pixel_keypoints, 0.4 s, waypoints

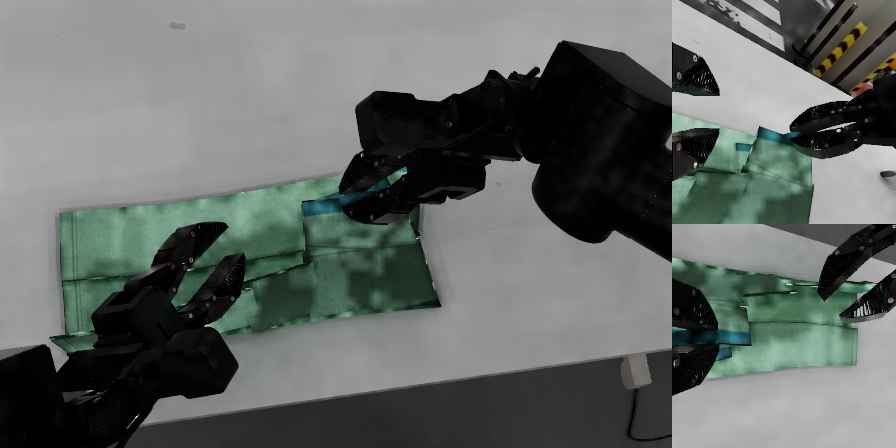R 23 -28 1095, -57 29 77, -14 -96 26, 12. L -114 24 1053, 43 -57 70, 45 81 38, 30. Camera 1161, 0 -26 -96

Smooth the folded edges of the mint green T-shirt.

R587394561520464557517439554 L319653500399571501372505499
